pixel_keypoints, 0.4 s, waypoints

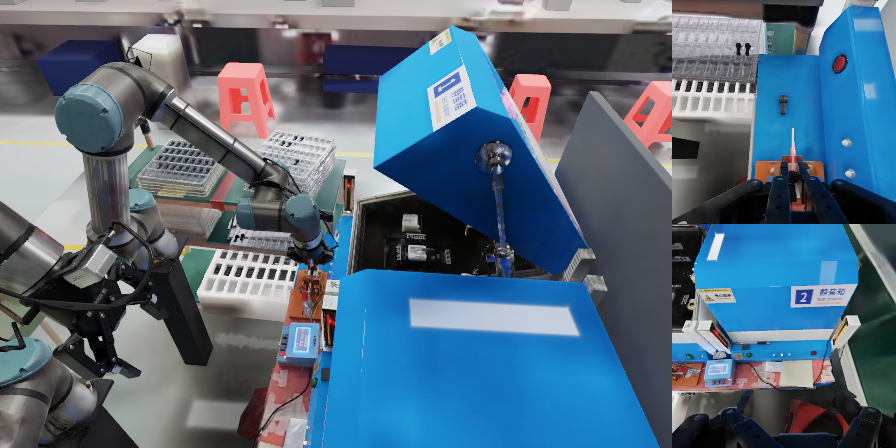R -262 172 584, 51 67 55, -11 68 -73, 88. L -68 120 1200, 3 50 86, 100 6 -8, 13. Camera 944, -1 -74 -67

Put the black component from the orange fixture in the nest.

L469488436483526436476521441
